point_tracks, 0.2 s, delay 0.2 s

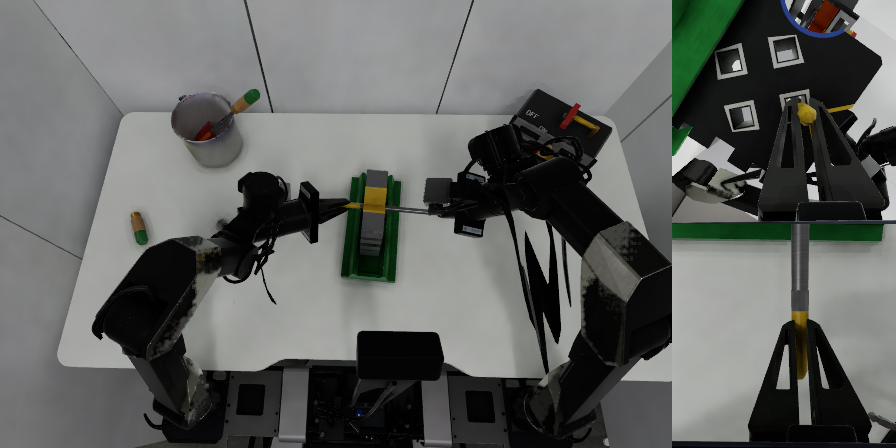R 200 -22 766, -39 14 91, 12 -97 20, 10. L 15 -36 788, 88 -22 42, 5 -84 -54, 10. Camera 824, -2 -39 -92
0: (491.1, 199.3, 0.656)
1: (443.3, 219.7, 0.763)
2: (444.4, 204.1, 0.769)
10: (285.3, 219.0, 0.738)
11: (344.4, 198.3, 0.780)
12: (343.5, 212.0, 0.797)

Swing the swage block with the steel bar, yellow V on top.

0: (490.4, 200.8, 0.661)
1: (443.1, 219.3, 0.768)
2: (443.8, 209.0, 0.772)
10: (285.2, 219.7, 0.740)
11: (344.6, 192.3, 0.774)
12: (342.9, 218.7, 0.806)
